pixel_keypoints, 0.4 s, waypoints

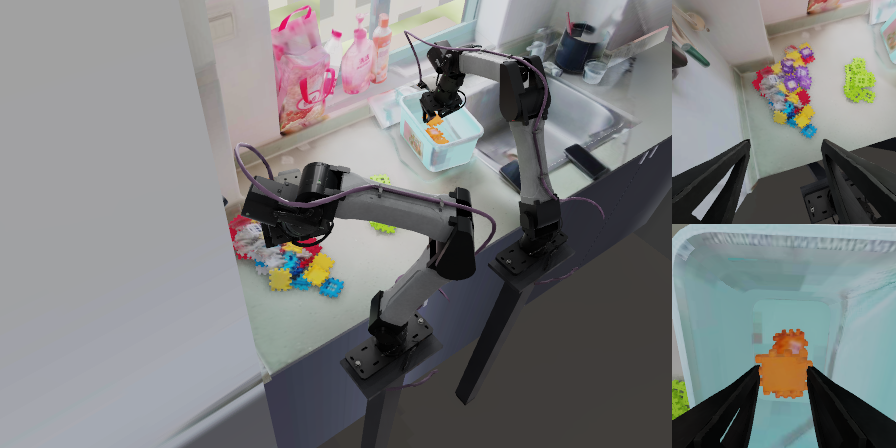R 288 -317 1580, -14 45 88, 90 -30 30, 47. L -87 2 1042, -20 7 98, 95 -23 21, 72. Camera 1093, 1 -65 -76

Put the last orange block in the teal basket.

R608315523593356526600353517 L464494500477495499435510501
